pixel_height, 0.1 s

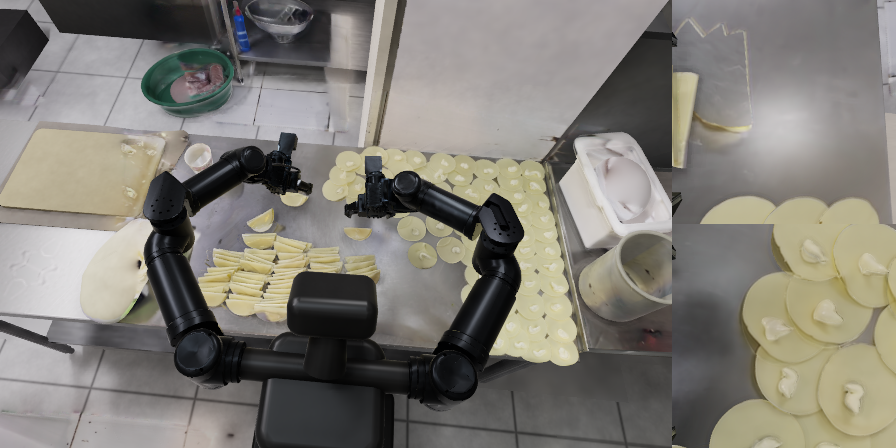R 120 1105 612, 0 98 19, 100 1 -1, 107. L -114 1108 708, 15 94 32, 97 -8 -21, 98. Camera 1148, 2 88 47, 100 -2 0

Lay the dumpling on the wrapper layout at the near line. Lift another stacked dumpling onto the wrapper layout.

R361222033492502499500 L293189040
